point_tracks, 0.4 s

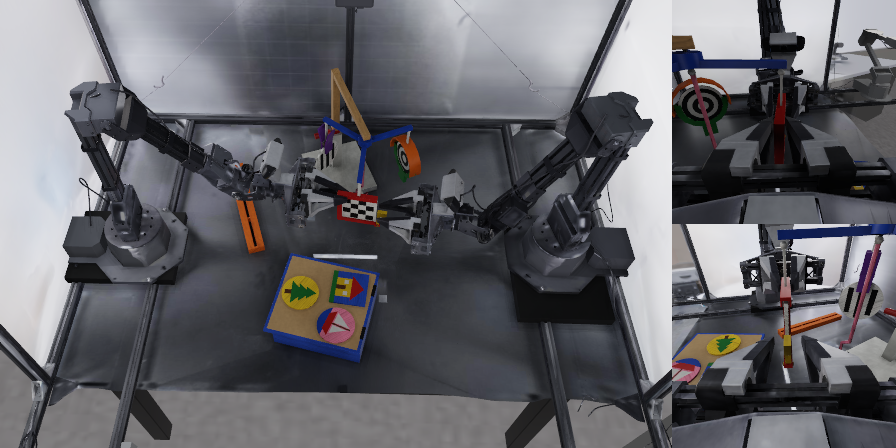R 98 -23 1249, -98 -11 16, 18 -80 57, 31. L 13 -58 1225, 99 11 -7, -13 81 -57, 11. Camera 1206, 0 -57 -82
0: (442.5, 219.6, 1.230)
1: (382.0, 222.9, 1.234)
2: (385.4, 203.2, 1.263)
10: (283.7, 189.4, 1.234)
11: (341.3, 201.6, 1.216)
12: (343.2, 189.5, 1.234)

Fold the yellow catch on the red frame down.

0: (442.1, 220.3, 1.231)
1: (381.8, 222.6, 1.237)
2: (385.0, 204.6, 1.263)
10: (283.7, 189.4, 1.234)
11: (341.6, 199.4, 1.220)
12: (342.8, 191.6, 1.231)
